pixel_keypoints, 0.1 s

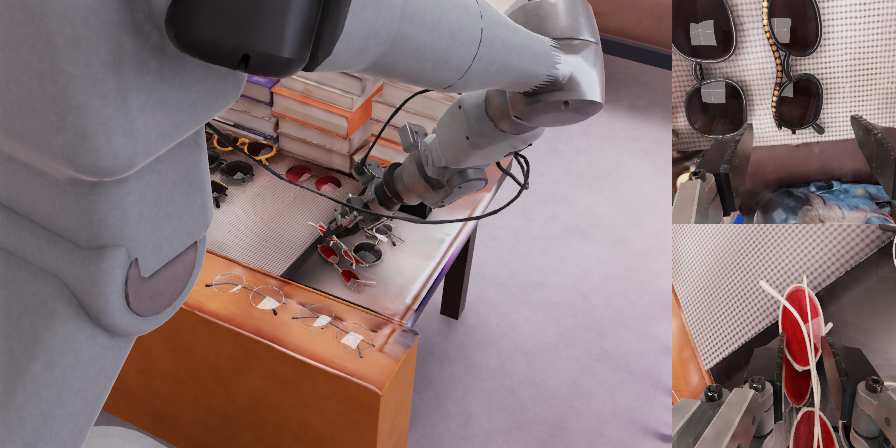R -4 19 1299, -58 44 68, 78 6 63, 25. L -287 -143 1401, -1 78 63, -49 54 -68, 59. Camera 864, 1 -78 -63

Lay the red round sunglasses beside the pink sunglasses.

R542439482491489487505491480 L336297500330400499359368501
